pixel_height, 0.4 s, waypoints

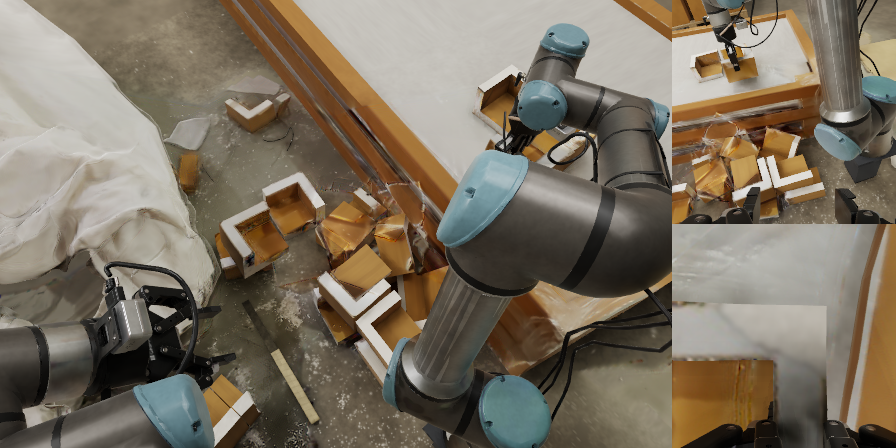R 379 883 693, -5 100 -6, -77 -8 -63, 26. L -150 621 208, 64 68 36, 38 13 -92, 59. Camera 1257, 0 86 51, 100 0 0

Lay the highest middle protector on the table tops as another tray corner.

R508162367500500500474 L219336636500500500501
